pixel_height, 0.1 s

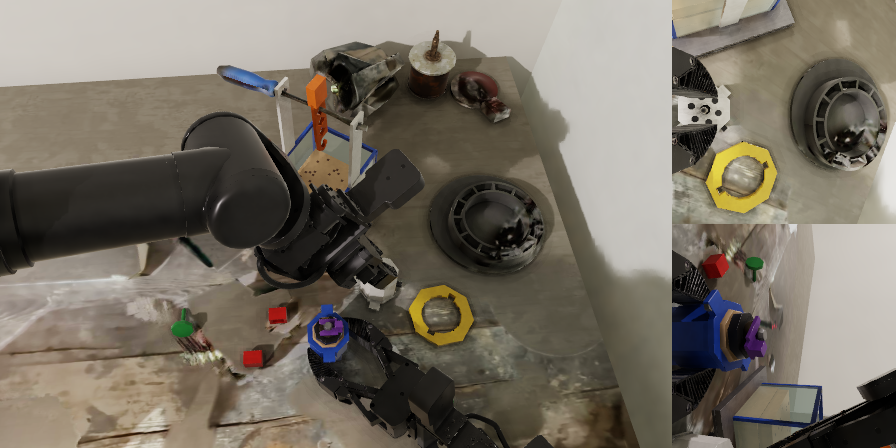R -11 743 242, -73 18 66, 67 0 74, 53. L 60 688 335, 40 88 26, 55 0 -84, 24. Camera 777, 0 86 50, 100 0 0

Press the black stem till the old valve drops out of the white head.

R328341034500500500459 L378263095500500500476
